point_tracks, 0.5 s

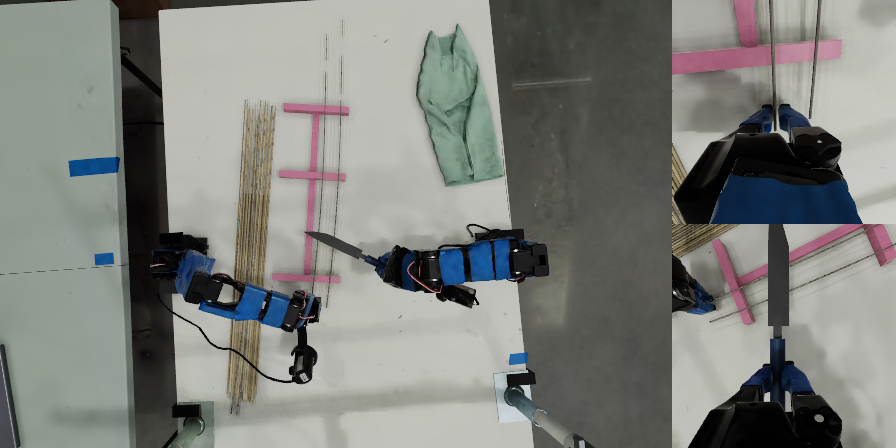R 93 74 696, -33 7 94, 42 -88 22, 15. L -46 171 774, 15 10 98, 98 11 -16, 12. Camera 809, 1 -6 -100
0: (418.7, 264.9, 0.583)
1: (381.0, 271.1, 0.692)
2: (388.1, 254.7, 0.699)
10: (300.8, 312.1, 0.656)
11: (321.8, 305.6, 0.772)
12: (307.3, 303.4, 0.777)

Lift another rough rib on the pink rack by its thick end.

0: (418.7, 264.9, 0.583)
1: (382.5, 267.6, 0.693)
2: (386.6, 258.1, 0.698)
10: (303.2, 312.1, 0.654)
11: (320.9, 305.0, 0.771)
12: (311.8, 303.7, 0.774)
